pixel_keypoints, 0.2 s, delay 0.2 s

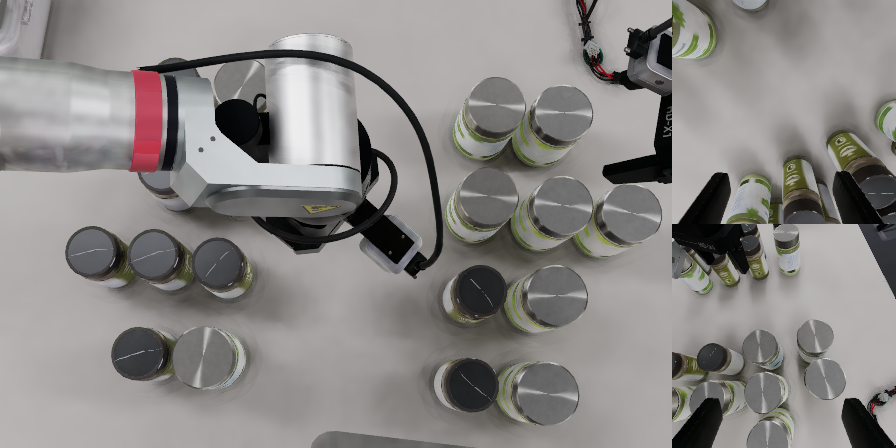R 269 -90 751, -64 8 77, 26 -92 31, 87. L -13 -19 826, 2 21 98, -62 77 -15, 75. Camera 967, 0 -19 -98

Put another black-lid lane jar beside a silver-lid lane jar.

R893316500783435499800276501 L617507507576604504642502504
